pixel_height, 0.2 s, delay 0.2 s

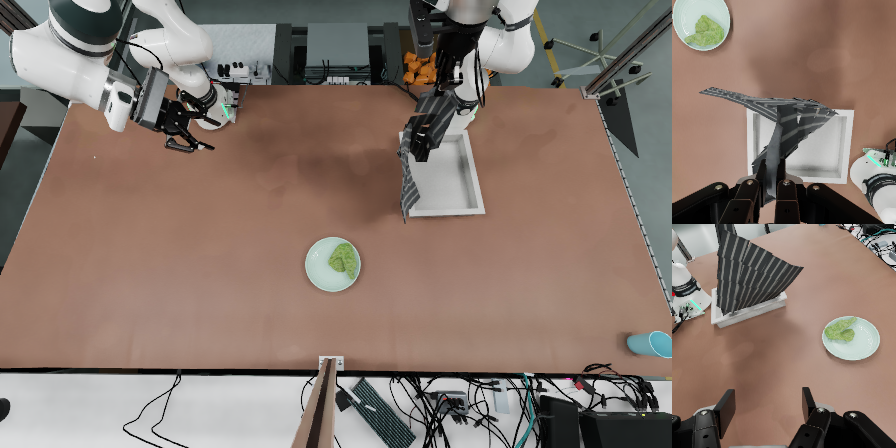R -315 619 453, 72 70 0, -20 21 -96, 63. L 238 532 516, 4 100 -3, -5 3 100, 12. Camera 1055, -1 95 33, 100 1 0

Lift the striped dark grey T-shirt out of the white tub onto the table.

R229129435483487484499 L417060586503504504488
